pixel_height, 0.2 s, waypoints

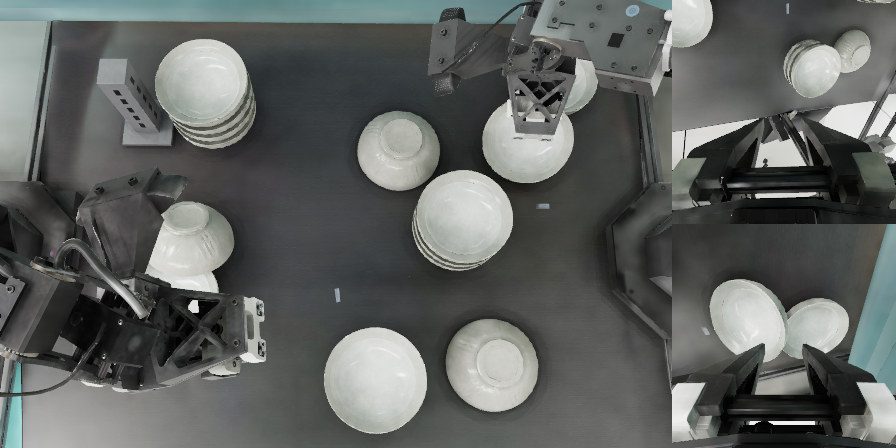R 236 672 355, 20 96 18, 11 -21 97, 37. L -106 534 27, 35 94 -7, 93 -34 12, 37. Camera 799, -1 96 26, 100 1 0

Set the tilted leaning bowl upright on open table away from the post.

R537090122499502498501 L222355264500500500501
